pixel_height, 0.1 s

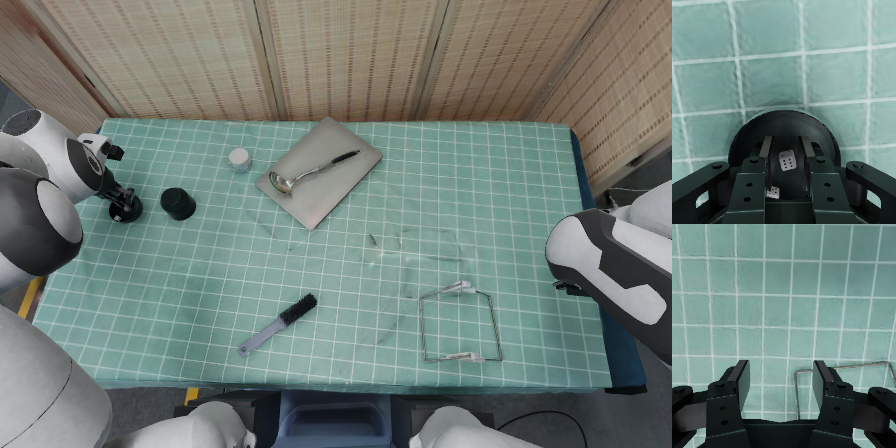R 431 692 179, 0 100 -1, -8 -1 -100, 44. L -564 845 406, 0 100 0, 98 0 -20, 18. Camera 874, -1 93 37, 100 1 0

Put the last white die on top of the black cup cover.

R560271182500500500501 L123201034500500500508
